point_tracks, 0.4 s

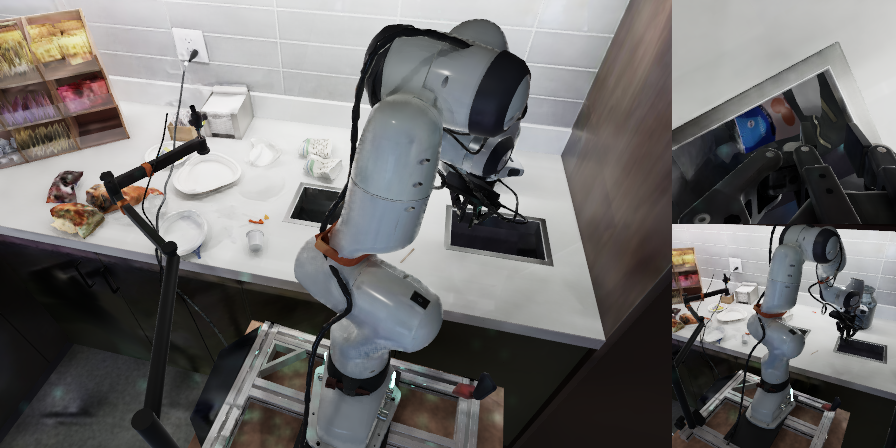R 354 -8 1148, -3 72 69, -75 -48 46, 28. Camera 877, 0 -71 -71
0: (478.2, 186.3, 1.065)
1: (474.5, 225.2, 1.136)
2: (458.6, 216.8, 1.159)

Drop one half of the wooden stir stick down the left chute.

0: (448.6, 193.6, 1.039)
1: (447.9, 232.2, 1.112)
2: (432.4, 223.6, 1.135)
